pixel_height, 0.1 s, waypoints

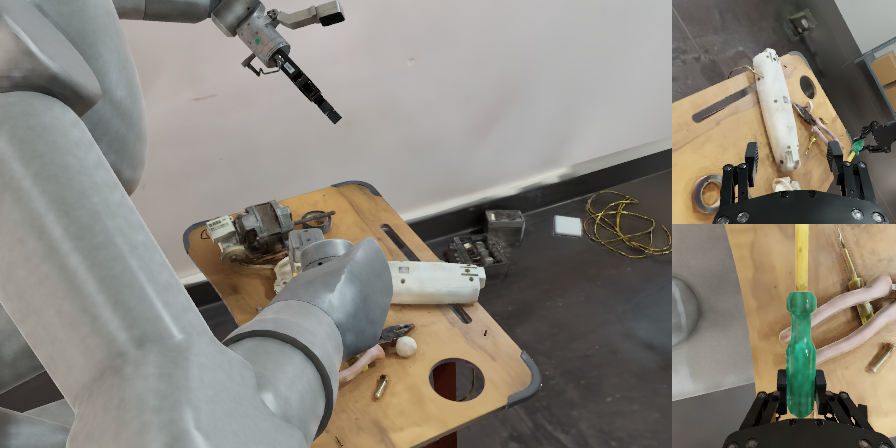R -32 709 599, -11 92 39, 98 3 20, 22. L -15 564 1038, 64 45 -63, -22 -67 -71, 59. Camera 795, 0 62 79, 100 0 0

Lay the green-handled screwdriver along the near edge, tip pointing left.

R309387081490486494478 L329110232501500500501
